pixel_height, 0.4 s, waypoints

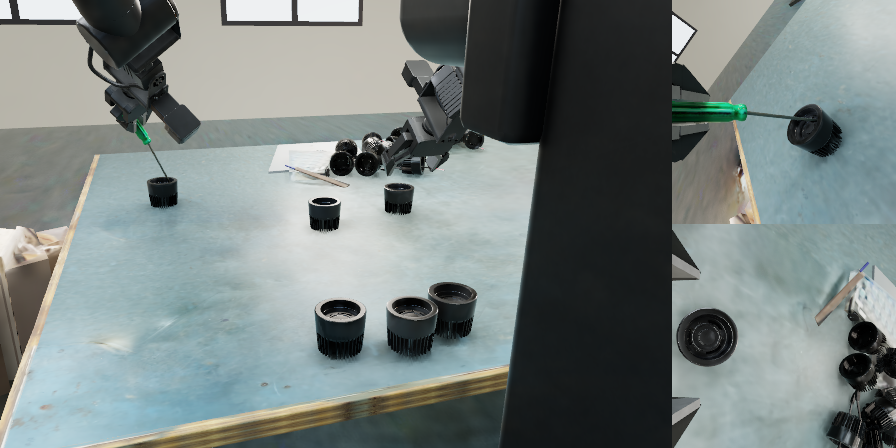R 141 276 1065, -25 77 59, 92 0 39, 87. L -371 188 1060, -31 58 75, -61 48 -63, 17. Camera 371, 0 34 94, 100 -1 0

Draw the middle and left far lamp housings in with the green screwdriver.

R408169095500500500501 L141118188497503498483
